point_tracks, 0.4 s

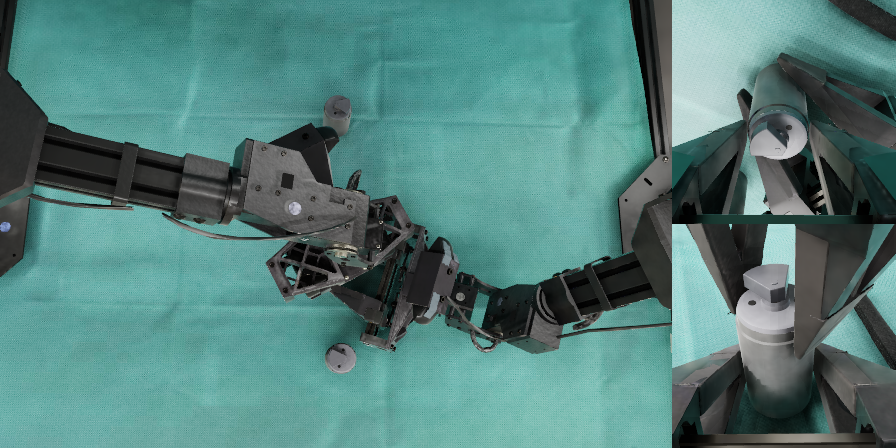R -8 53 784, -94 -25 24, 31 -93 22, 33. L 1 44 737, -3 21 98, 88 -46 12, 34. Camera 794, 5 -22 -98
0: (424.7, 295.1, 0.754)
1: (322.9, 288.2, 0.778)
2: (336.3, 247.4, 0.789)
10: (340.3, 243.3, 0.620)
11: (357.1, 251.2, 0.740)
12: (315.7, 273.1, 0.734)

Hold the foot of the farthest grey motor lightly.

0: (424.6, 294.8, 0.754)
1: (321.2, 292.4, 0.777)
2: (337.8, 242.2, 0.791)
10: (340.3, 244.1, 0.621)
11: (360.5, 249.8, 0.742)
12: (310.7, 275.9, 0.734)
